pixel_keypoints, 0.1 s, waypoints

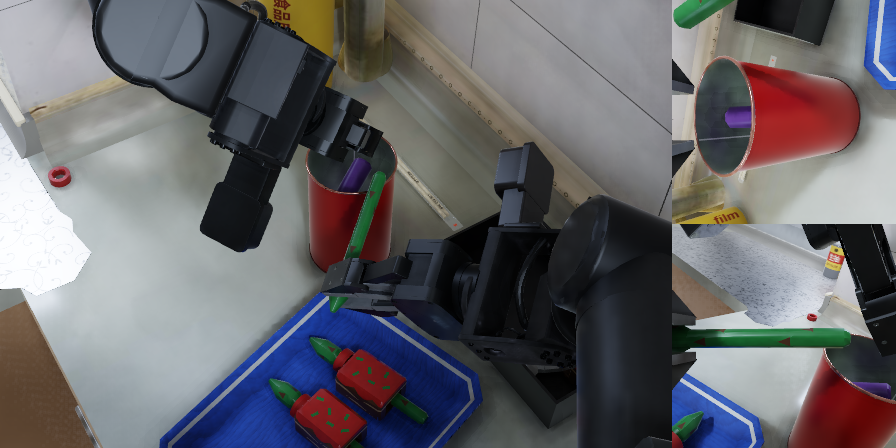R 10 55 854, -78 1 63, 55 48 68, 18. L 14 -87 937, 37 8 93, -83 -42 36, 32. Camera 829, 0 -65 -76

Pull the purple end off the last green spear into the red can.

R610620482493613500507623485 L465330500489347501539382499
